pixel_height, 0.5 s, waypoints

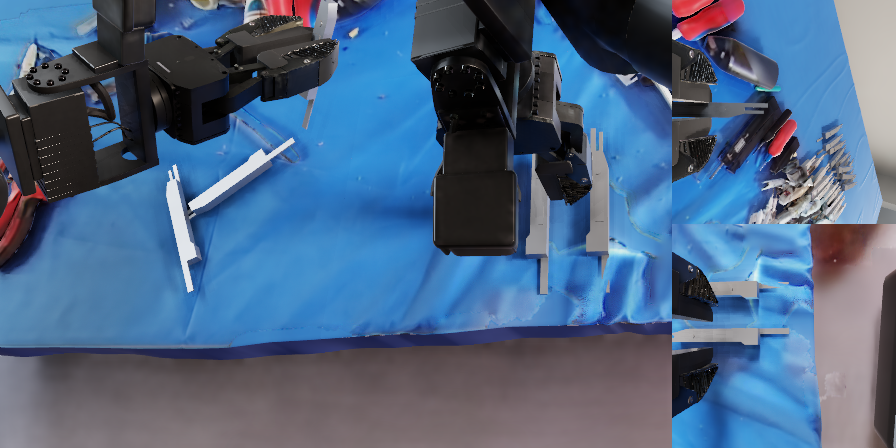R -85 663 336, -1 100 0, -99 -1 13, 24. L -258 604 489, 60 56 57, 70 -3 -71, 14. Camera 708, -33 84 43, 93 36 0

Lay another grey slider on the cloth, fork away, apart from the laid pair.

R533190045500500500501 L305178066454467508486
